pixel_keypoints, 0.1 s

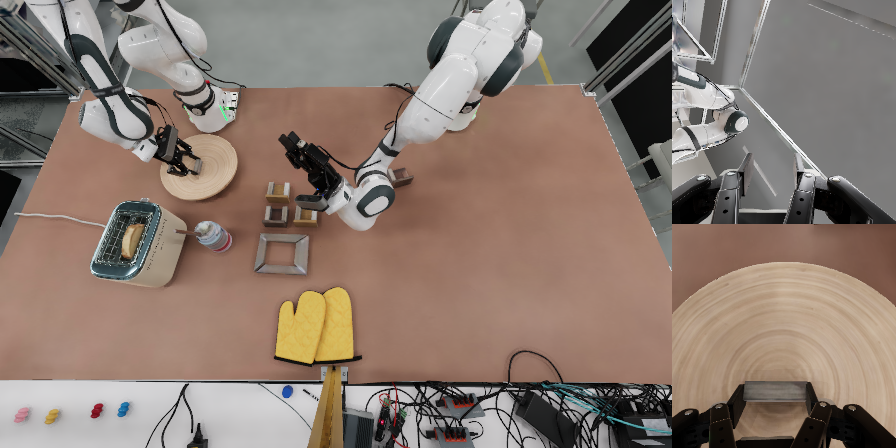R -553 -228 1047, 49 25 84, -1 96 -28, 63. L -116 -207 639, -59 -58 -57, 63 12 -77, 44. Camera 931, -1 -35 -94

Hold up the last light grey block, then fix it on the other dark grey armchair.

R325379451359397449357412458 L483423500460370495445375504
